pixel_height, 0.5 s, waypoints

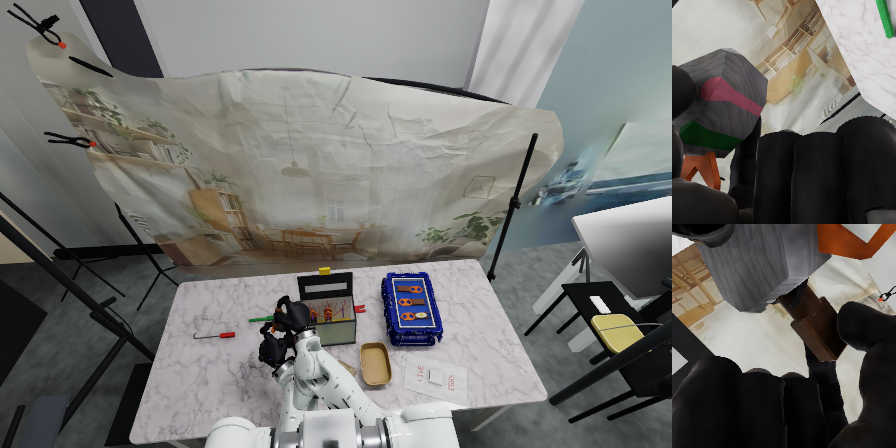R -230 979 547, -97 10 23, -23 0 -97, 11, tips -7 -146 192, 0 -157 183, -30 -137 94, -13 -136 82, 2 -128 80. L -228 1070 523, 31 9 95, -95 8 31, 42, tips -39 139 190, -29 184 186, -29 139 86, -18 136 76, 1 131 70. Camera 1337, -1 71 70, 100 2 0

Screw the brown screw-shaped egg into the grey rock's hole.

R276310353499499500521t490509505i495489508 L280327268500501500480t499500500i500500500l500500500
